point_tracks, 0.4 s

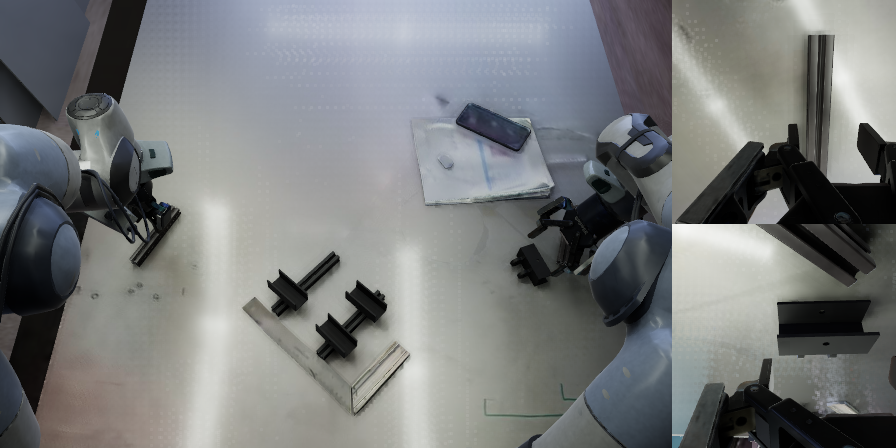R 402 64 1192, -61 58 54, 33 81 -49, 87. L -377 -4 1224, 0 52 85, -89 -39 24, 50. Camera 1105, 0 -52 -85
0: (591.8, 220.7, 1.127)
1: (527.4, 234.1, 1.218)
2: (554.6, 279.6, 1.166)
10: (131.9, 188.1, 1.122)
11: (135.1, 215.5, 1.233)
12: (163.2, 229.1, 1.215)

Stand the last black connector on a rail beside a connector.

0: (592.0, 219.9, 1.129)
1: (527.6, 233.4, 1.220)
2: (554.9, 279.0, 1.166)
10: (131.9, 188.1, 1.122)
11: (135.2, 215.5, 1.233)
12: (163.2, 229.1, 1.216)
